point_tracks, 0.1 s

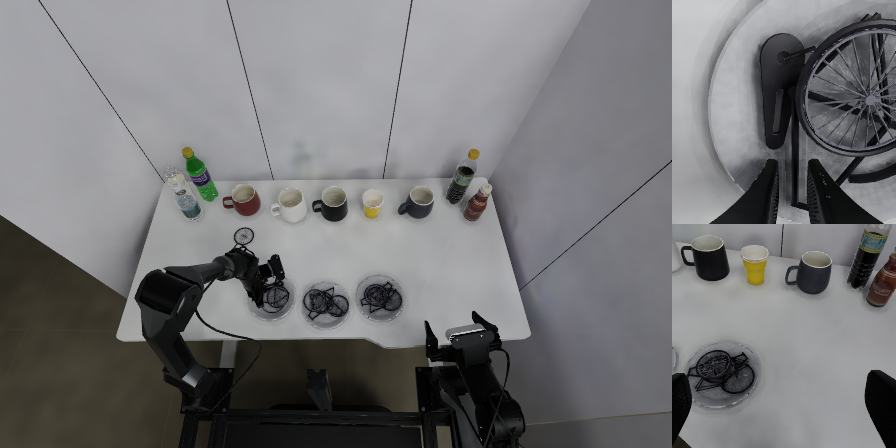R 252 215 803, -11 -52 85, 98 -19 1, 100. L -230 202 1106, 1 48 88, 35 82 -46, 15. Camera 1077, -1 -51 -86
0: (475.2, 369.1, 0.701)
1: (424.7, 327.6, 0.802)
2: (478.4, 317.1, 0.803)
10: (251.0, 276.8, 1.001)
11: (261.1, 296.3, 1.098)
12: (258.1, 285.8, 1.114)

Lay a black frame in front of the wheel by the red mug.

10: (251.5, 277.7, 1.006)
11: (261.1, 297.3, 1.103)
12: (258.2, 287.1, 1.119)
